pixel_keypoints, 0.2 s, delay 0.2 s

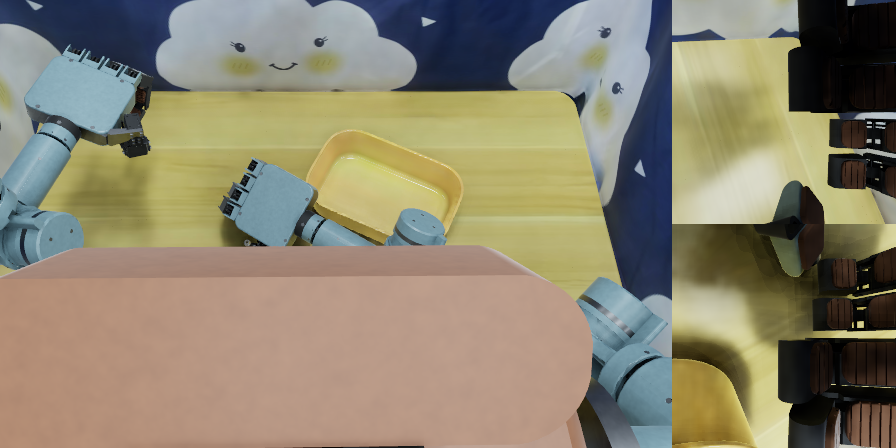R -129 -9 937, 11 15 98, 58 80 -18, 8, tips -70 -82 99, -69 -100 105, -45 -105 100, -14 -82 62, 5 -92 52. L -301 -146 825, -17 42 89, -10 -91 41, 21, tips -72 82 101, -70 109 105, -48 122 106, -12 82 60, 8 91 52. Camera 846, 1 -44 -90

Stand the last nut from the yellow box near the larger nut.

R404474503419485502427501503t500500500i500500500m500500500r500500500l500500500 L283272500298333501297372499t500500500i500499500m500500500r500500501l500500500
